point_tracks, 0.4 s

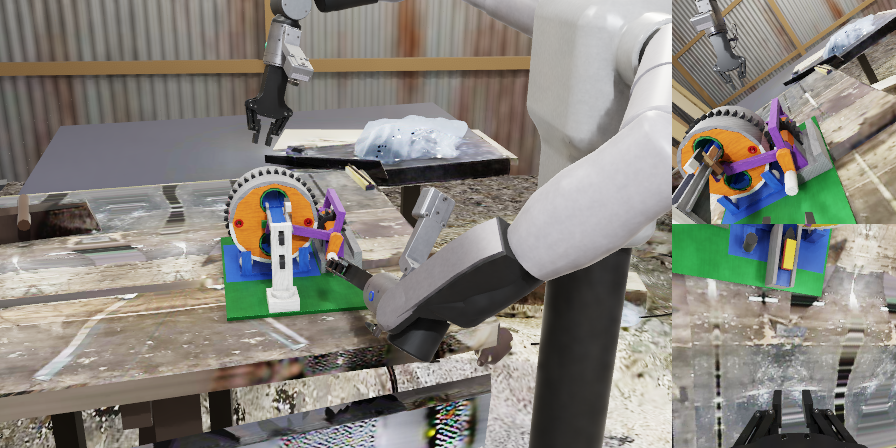R -141 -164 1448, -23 96 14, -91 -16 -37, 18. L 16 68 1133, -33 -15 93, 81 46 36, 32. Camera 531, 0 -93 -36
0: (275.8, 76.1, 1.431)
1: (271.7, 140.2, 1.455)
2: (252.9, 136.2, 1.441)
10: (377.3, 288.2, 1.021)
11: (361.0, 277.1, 1.142)
12: (332.7, 262.0, 1.123)

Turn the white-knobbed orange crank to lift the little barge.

0: (295.0, 71.6, 1.531)
1: (289.5, 131.6, 1.549)
2: (272.4, 127.2, 1.534)
10: (374.5, 288.2, 1.031)
11: (361.5, 276.8, 1.153)
12: (332.2, 263.4, 1.136)
